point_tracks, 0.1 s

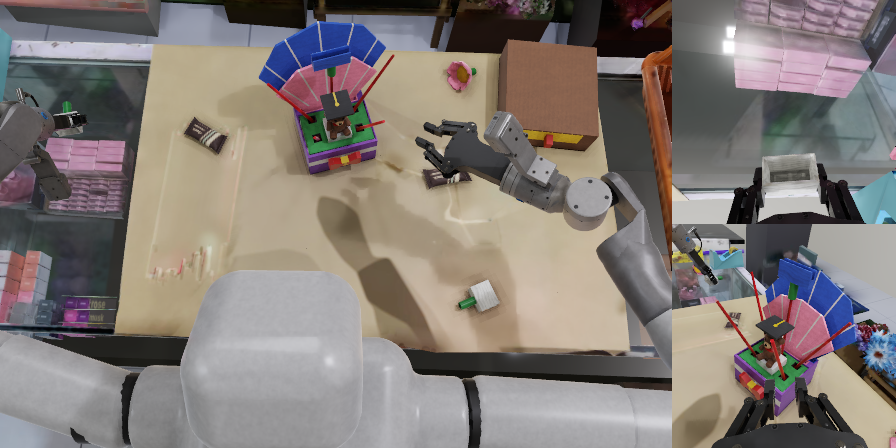R 140 -138 903, -81 -45 38, 52 -85 10, 19. L -523 -196 1131, -9 -19 98, -98 18 -6, 45. Camera 1040, -1 -31 -95
0: (496.8, 166.9, 0.858)
1: (419.9, 146.0, 0.901)
2: (432.5, 125.0, 0.906)
10: (42.4, 124.8, 1.013)
11: (50.2, 126.1, 1.129)
12: (84.1, 120.4, 1.132)

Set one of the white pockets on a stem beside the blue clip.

0: (496.8, 167.0, 0.858)
1: (419.9, 146.2, 0.902)
2: (432.6, 124.9, 0.906)
10: (49.6, 112.7, 0.978)
11: (65.6, 119.6, 1.097)
12: (92.1, 111.9, 1.097)
